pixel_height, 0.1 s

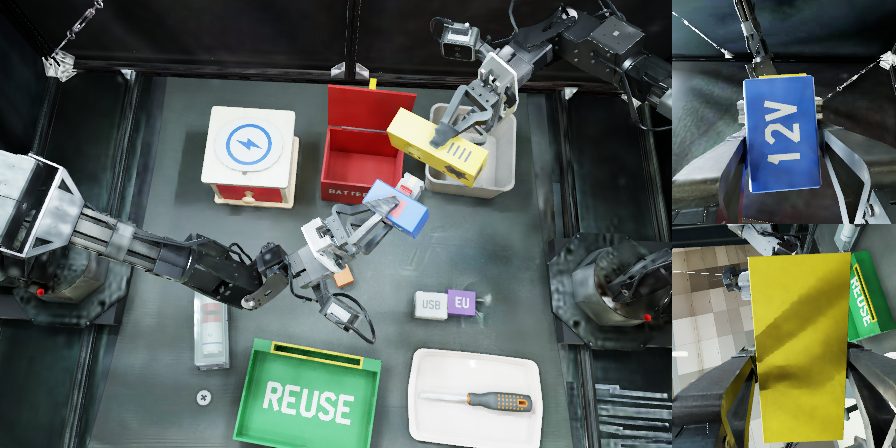R 143 608 299, -74 26 -62, 24 96 11, 58. L 83 623 218, 88 -26 40, 23 97 11, 48. Camera 923, 1 95 30, 100 -1 0

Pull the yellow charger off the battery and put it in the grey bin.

R438145317500500501488 L393209296500499501488
